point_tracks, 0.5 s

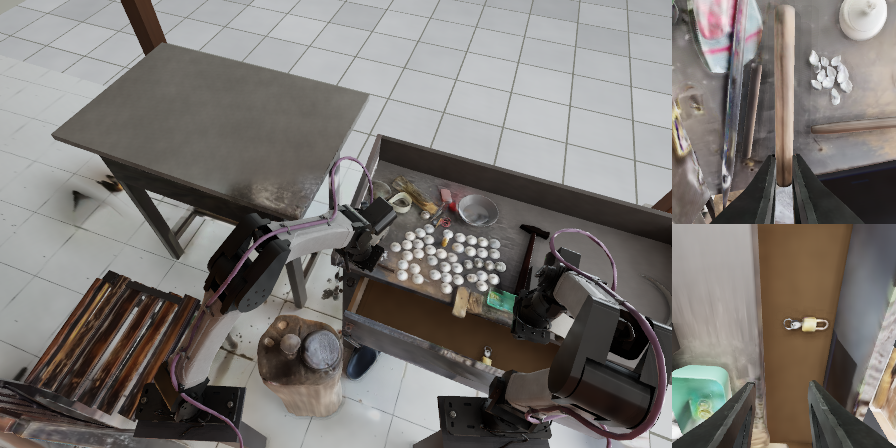R 416 236 859, 3 54 84, -35 79 -50, 34. L 68 92 973, 15 36 92, 83 46 -31, 10. Camera 881, 0 -57 -82
0: (541.3, 309.2, 0.759)
1: (520.1, 316.9, 0.873)
2: (517.6, 339.1, 0.846)
10: (358.0, 245.7, 0.863)
11: (367.2, 262.7, 0.969)
12: (357.4, 257.0, 0.978)

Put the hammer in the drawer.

0: (549.1, 257.1, 0.775)
1: (523.4, 267.0, 0.895)
2: (541.1, 292.0, 0.859)
10: (366.8, 232.6, 0.782)
11: (376.1, 257.9, 0.881)
12: (371.0, 251.8, 0.891)
